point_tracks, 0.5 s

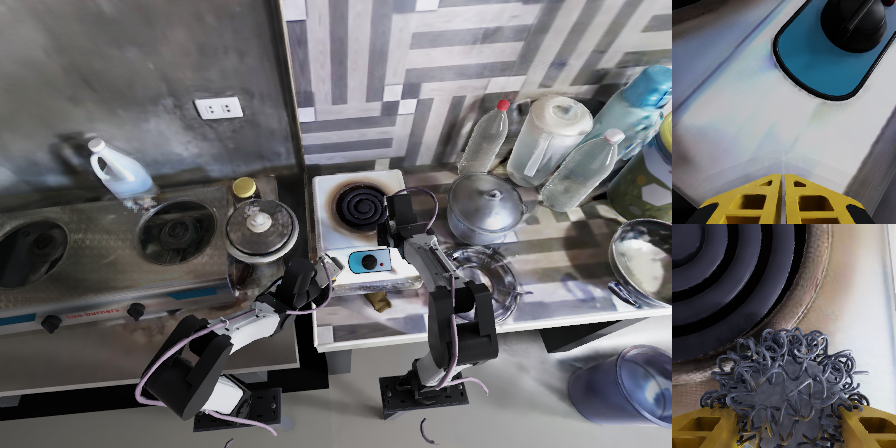R 159 26 997, -1 -2 100, 100 -7 1, 39. L -18 141 970, 53 -21 82, 68 69 -26, 0. Camera 978, -3 -53 -85
0: (400.0, 235.1, 0.877)
1: (381.6, 233.8, 0.997)
2: (402.2, 232.2, 0.997)
10: (303.2, 291.2, 0.871)
11: (332.0, 277.8, 0.967)
12: (327.1, 272.5, 0.972)

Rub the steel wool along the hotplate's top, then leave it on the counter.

0: (417.9, 233.8, 0.882)
1: (398.1, 234.5, 1.001)
2: (414.7, 232.6, 1.003)
10: (303.2, 292.4, 0.879)
11: (331.1, 280.3, 0.977)
12: (326.3, 275.1, 0.982)
